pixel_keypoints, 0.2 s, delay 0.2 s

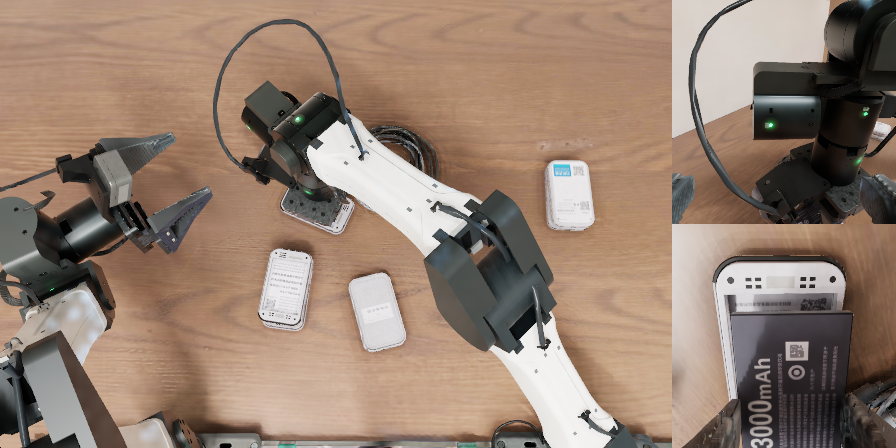R -17 -36 908, 6 24 97, 40 -90 20, 47. L -177 -63 725, 82 -54 18, 57 77 -29, 75. Camera 890, -2 -33 -95

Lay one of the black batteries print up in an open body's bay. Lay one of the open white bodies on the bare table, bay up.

R479425509479493509496438507 L255503500369467499326372501
